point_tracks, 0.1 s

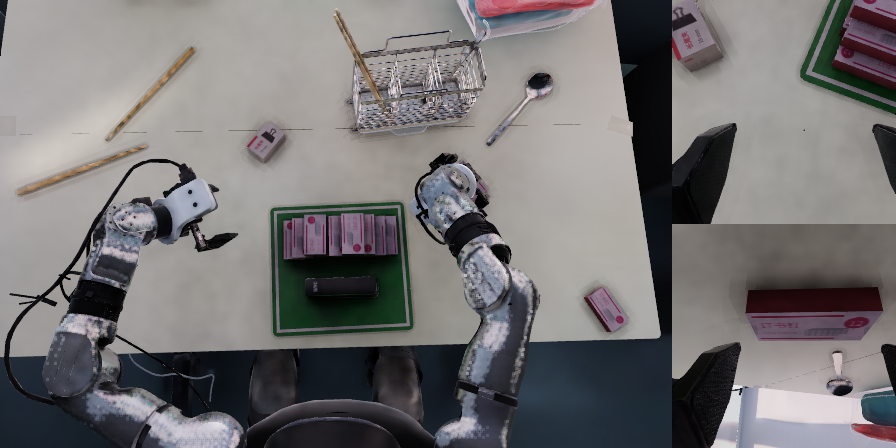R 234 -79 865, 45 -16 88, -58 -80 15, 79. L -181 -17 794, 63 -14 76, 42 89 -18, 78. Camera 863, 1 -21 -98
0: (453.1, 185.7, 0.760)
1: (487.7, 201.4, 0.857)
2: (452.3, 157.2, 0.872)
10: (154.9, 223.5, 0.702)
11: (234.7, 240.6, 0.785)
12: (211.8, 186.5, 0.803)

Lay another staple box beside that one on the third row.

0: (451.4, 186.4, 0.769)
1: (485.9, 201.7, 0.867)
2: (451.0, 157.8, 0.882)
10: (154.9, 223.5, 0.702)
11: (234.8, 240.9, 0.784)
12: (211.8, 186.2, 0.803)
